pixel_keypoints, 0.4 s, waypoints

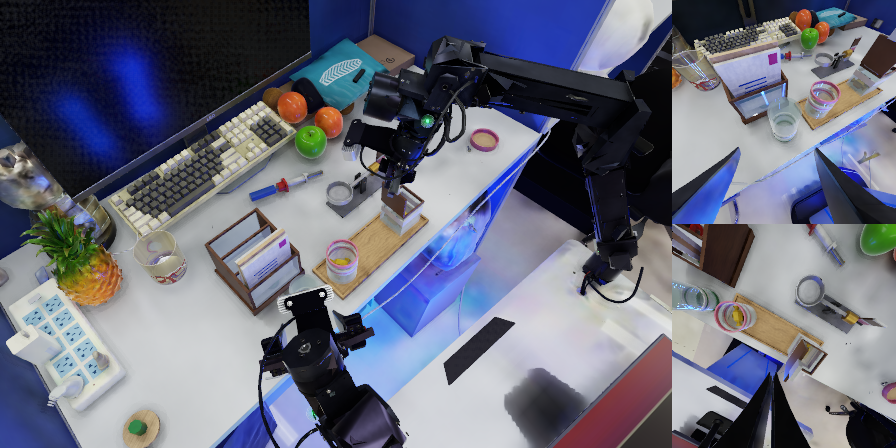R 93 -72 742, -22 52 83, 28 -78 56, 0. L -43 157 670, -23 -33 91, 96 -24 16, 80. Camera 766, 0 -56 -83

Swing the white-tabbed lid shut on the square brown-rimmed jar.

R576385550554454546557443545 L490717516506630511443654512
